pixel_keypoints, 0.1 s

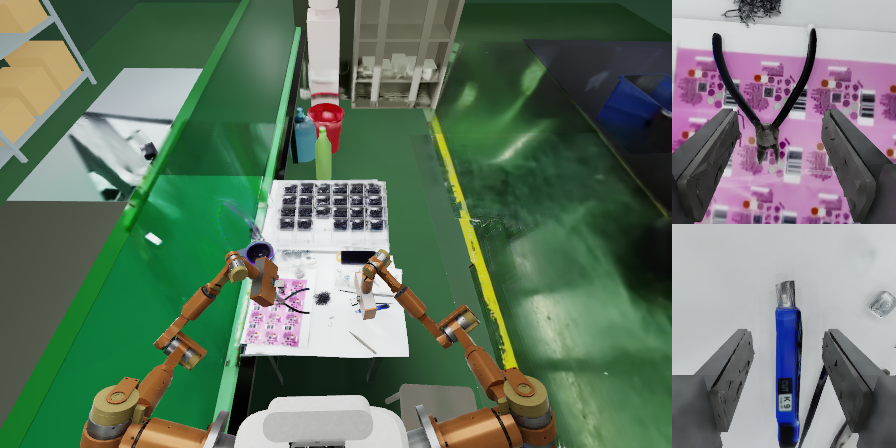R 105 330 1272, -1 63 78, -18 -77 61, 32. L -208 267 1228, 43 56 71, 2 78 -63, 37. Camera 1234, 1 -63 -78

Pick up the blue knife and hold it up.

R529608510528638507525616512 L428584500445616497447592503
